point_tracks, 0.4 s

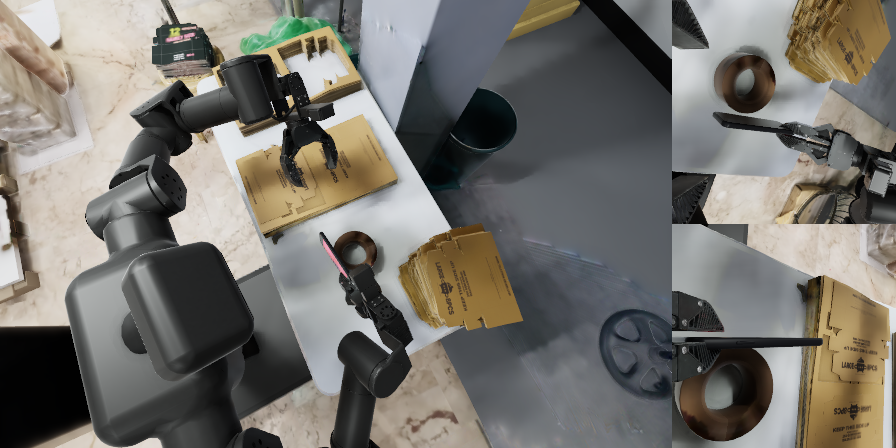R 33 143 879, -39 -28 88, 84 -49 22, 11. L -43 -105 817, 30 86 42, -72 49 -49, 108. Camera 1030, 0 -30 -96
0: (368.4, 295.9, 0.774)
1: (343.3, 278.1, 0.876)
2: (352.4, 272.4, 0.882)
10: (303.6, 138.9, 0.767)
11: (300.3, 194.6, 0.786)
12: (337.0, 173.6, 0.849)

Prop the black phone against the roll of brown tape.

0: (362.5, 307.3, 0.796)
1: (333.9, 286.7, 0.886)
2: (339.8, 284.2, 0.895)
10: (303.6, 138.9, 0.767)
11: (300.3, 194.7, 0.786)
12: (337.0, 173.5, 0.849)
